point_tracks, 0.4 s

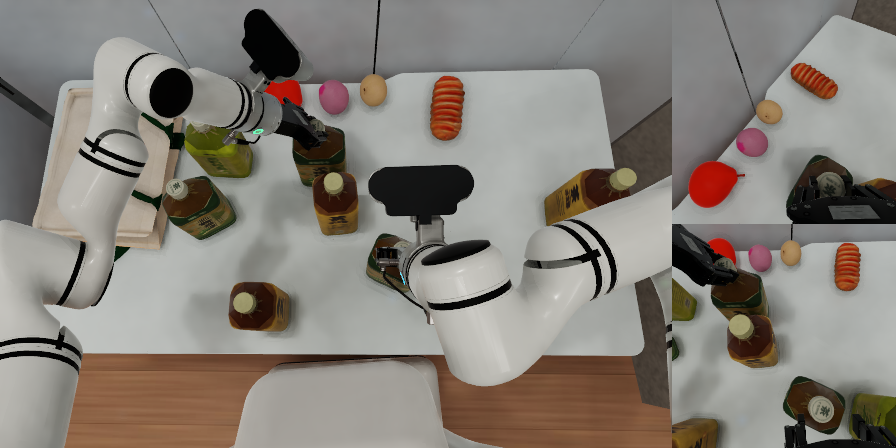R 101 42 618, 4 -1 100, 100 0 -4, 54. L -34 -156 707, 45 -6 89, 57 78 -24, 29. Camera 848, -4 -25 -97
0: (419.7, 261.6, 0.499)
1: (380.8, 253.4, 0.620)
2: (432.7, 253.4, 0.617)
10: (272.5, 116.4, 0.600)
11: (323.6, 139.7, 0.701)
12: (306.6, 117.6, 0.713)

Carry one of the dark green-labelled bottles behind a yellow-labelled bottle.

0: (419.7, 261.5, 0.499)
1: (380.7, 253.2, 0.620)
2: (432.9, 253.4, 0.617)
10: (297.7, 119.1, 0.608)
11: (339.1, 135.1, 0.713)
12: (332.2, 126.0, 0.717)
